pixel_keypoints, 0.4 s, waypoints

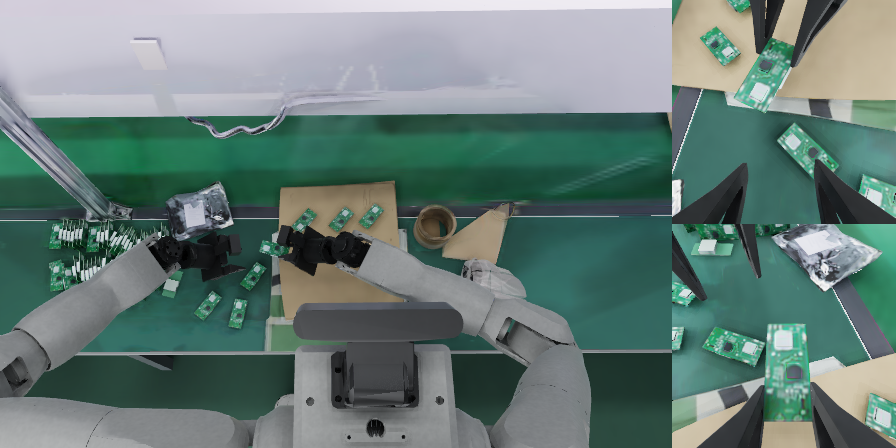R -126 67 1337, -76 4 65, 24 -91 34, 31. L -236 85 1317, 64 11 76, 19 94 -29, 47. Camera 1345, 0 -37 -93

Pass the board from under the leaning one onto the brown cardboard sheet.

R491579493456570504465551500 L343607484388610494373573493
